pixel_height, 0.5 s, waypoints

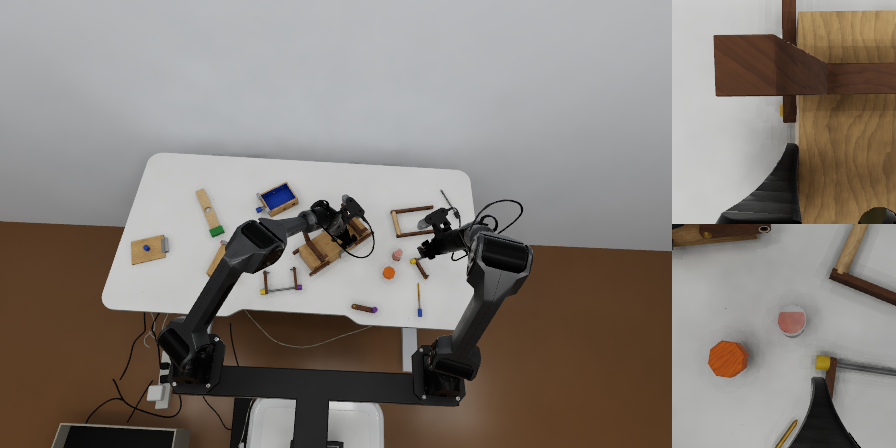R 299 1057 485, -30 91 30, 84 9 54, 49. L 47 1140 562, 23 96 15, 60 -2 -80, 84. Camera 1200, 2 89 46, 100 -2 0

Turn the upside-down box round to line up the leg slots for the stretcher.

R428246143500500500501 L354229079503555498459
